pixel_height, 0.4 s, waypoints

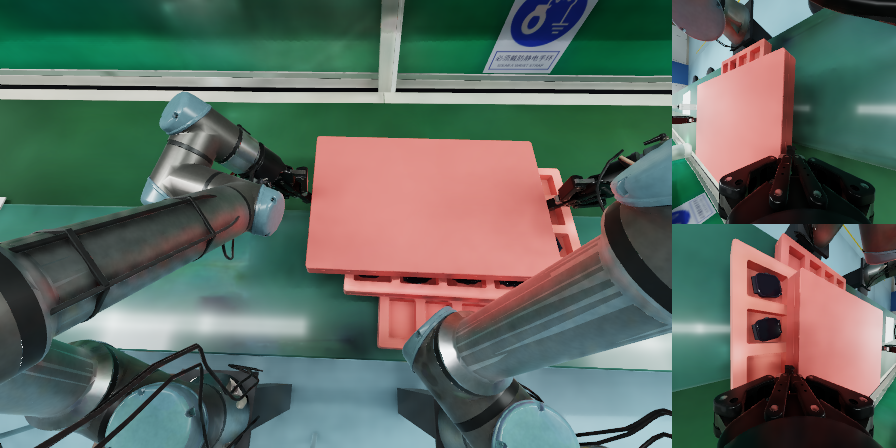R 456 638 343, -57 82 4, -82 -57 4, 0. L -83 637 372, 57 82 -3, -82 57 3, 0. Camera 754, -2 90 43, 100 3 0

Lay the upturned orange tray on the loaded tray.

R566212116500500501500 L323202119500501499501
